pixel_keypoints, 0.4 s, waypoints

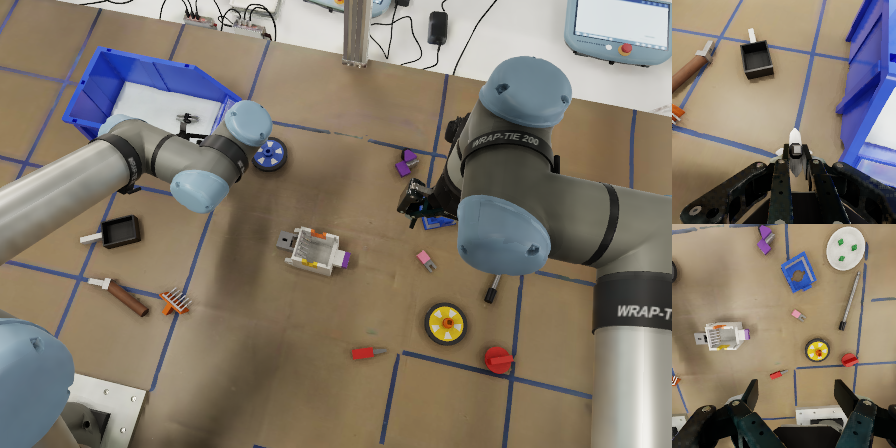R 161 11 676, -5 43 90, 96 27 -8, 87. L -293 -80 959, -50 28 82, -3 -95 30, 18. Camera 972, 0 -31 -95

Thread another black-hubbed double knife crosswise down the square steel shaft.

R627454500569496500638526500 L384417512369442508369454513
